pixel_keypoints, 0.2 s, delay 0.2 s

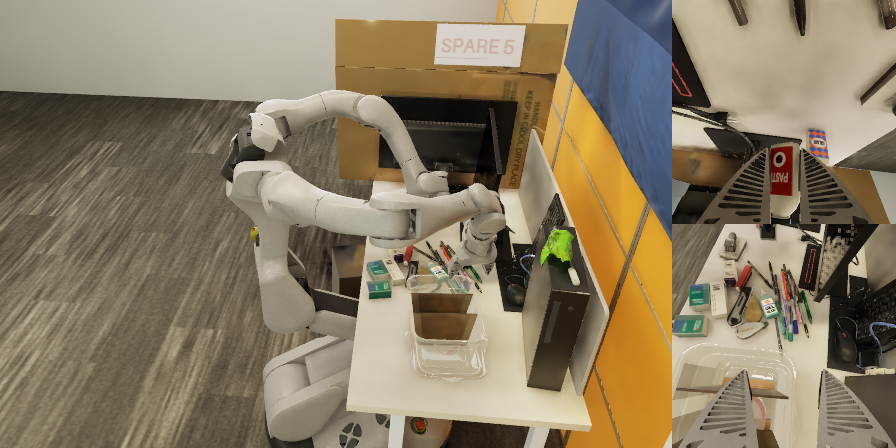R 376 138 1676, 6 50 86, 99 -10 -1, 94. L 331 -70 2159, 4 13 99, -100 7 3, 37. Base. Camera 1245, 0 -83 -56

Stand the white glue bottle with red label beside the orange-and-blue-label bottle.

R638543500610575500653569500 L592475517582478516595478516 B500500500
